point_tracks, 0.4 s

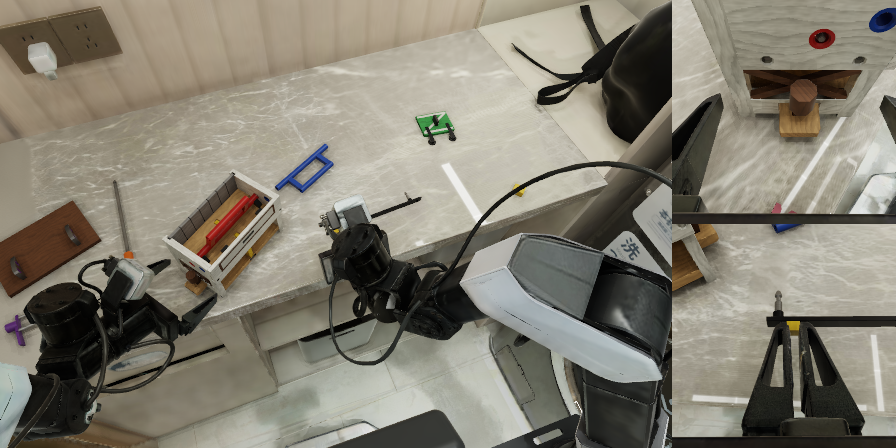R 5 19 708, -34 -41 84, 92 -34 21, 8. L -233 91 681, 52 -45 73, 83 48 -29, 101. Camera 675, 0 -52 -85
0: (369.4, 273.9, 0.607)
1: (331.1, 239.0, 0.705)
2: (347.0, 233.1, 0.711)
10: (117.0, 331.4, 0.593)
11: (214.4, 303.4, 0.663)
12: (157.6, 263.0, 0.698)

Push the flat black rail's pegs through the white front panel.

0: (352.0, 301.1, 0.578)
1: (307.3, 265.3, 0.672)
2: (318.4, 259.0, 0.678)
10: (117.1, 331.4, 0.594)
11: (214.6, 303.5, 0.663)
12: (157.7, 263.0, 0.699)
